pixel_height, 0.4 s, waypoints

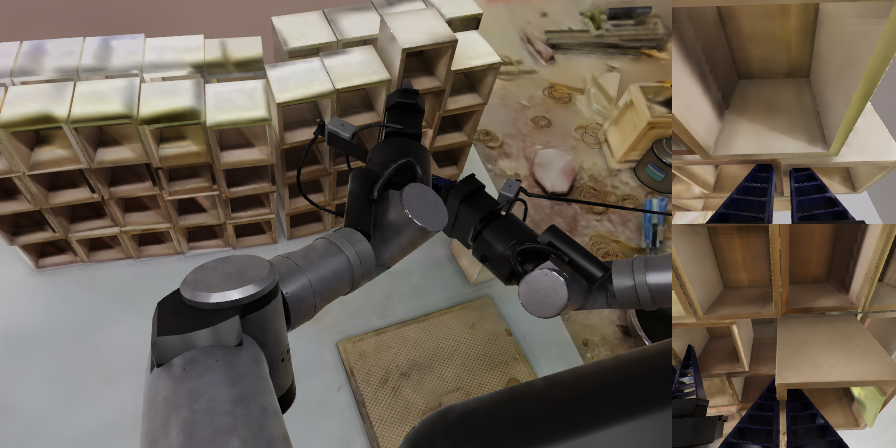R 168 628 560, -52 7 85, 3 100 -7, 7. L 126 496 625, 8 0 100, 0 -100 0, 14. Camera 806, 3 81 59, 100 -4 0

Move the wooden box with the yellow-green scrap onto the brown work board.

R430177207500500501493 L405087310499500501486
